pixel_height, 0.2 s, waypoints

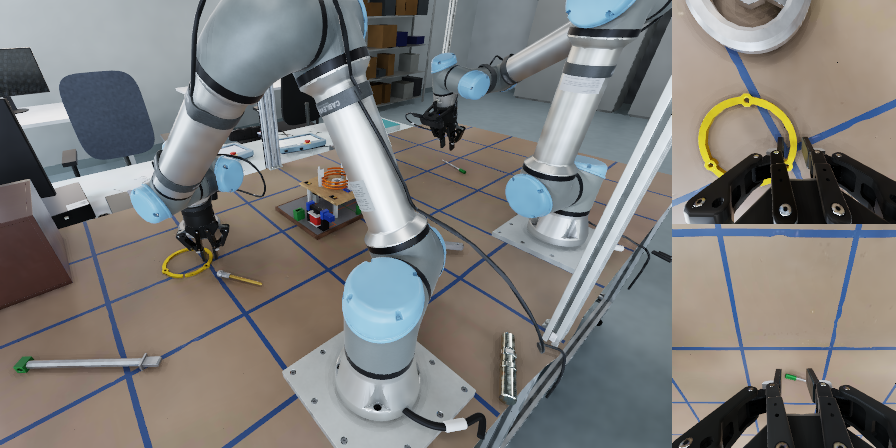R 410 422 1193, 26 94 22, -64 0 76, 34. L -359 566 728, 0 100 0, 97 0 23, 27. Camera 579, -1 54 84, 100 1 0

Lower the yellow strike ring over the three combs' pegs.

R447146157500500500499 L210255012500500500498
